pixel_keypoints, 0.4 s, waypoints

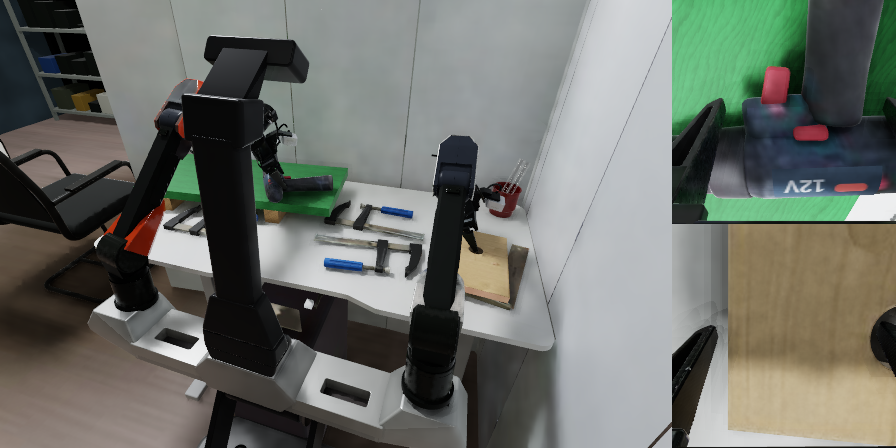R 381 36 1002, 47 80 37, -30 54 -79, 94. L -163 -139 1114, 47 67 57, 21 54 -81, 95. Camera 610, -1 -84 -55

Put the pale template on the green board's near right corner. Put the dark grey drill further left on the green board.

R623472505638514490638537522 L427392508451447523448430493
